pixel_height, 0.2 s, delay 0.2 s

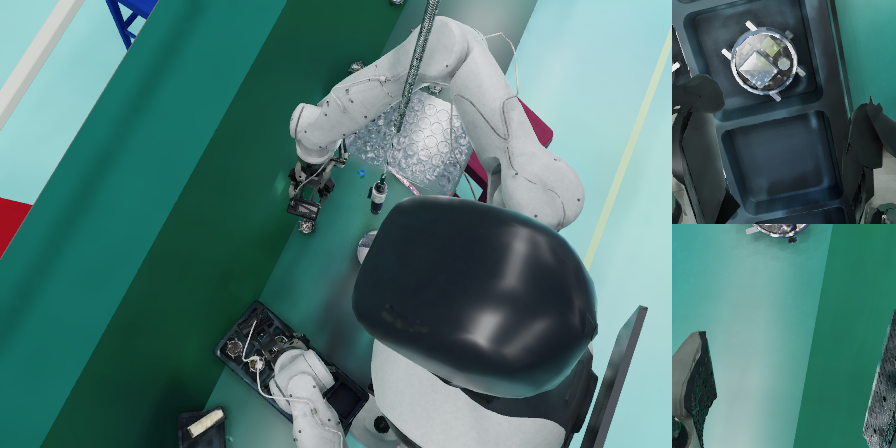R -63 1293 366, -11 93 -36, -95 0 30, 59. L -117 1284 25, -23 93 30, 79 0 61, 42. Camera 1372, 0 97 23, 100 0 0

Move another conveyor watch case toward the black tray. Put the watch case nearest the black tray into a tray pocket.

R314169080500537501501 L291295088500528500499
